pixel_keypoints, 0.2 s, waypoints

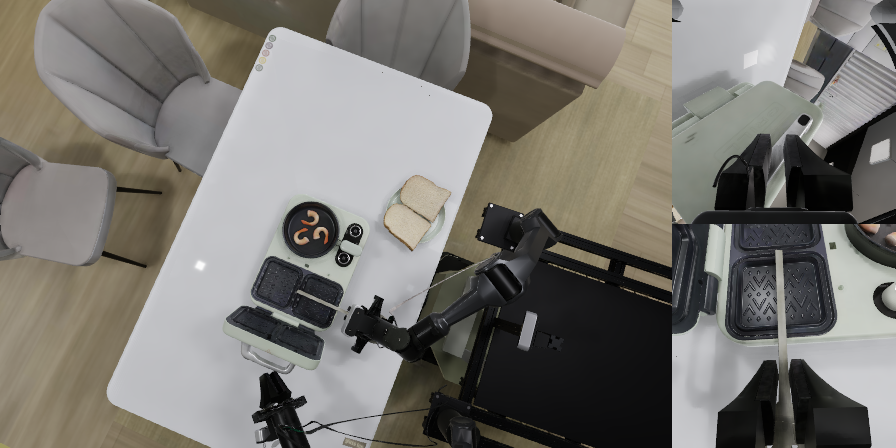R 42 253 1037, -56 -12 82, 43 -89 16, 9. L -160 372 895, -46 -75 48, -60 -14 -79, 10. Camera 1137, 0 -12 -99

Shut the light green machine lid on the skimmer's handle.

R542657490510638486513627484 L453804502428730503436727497
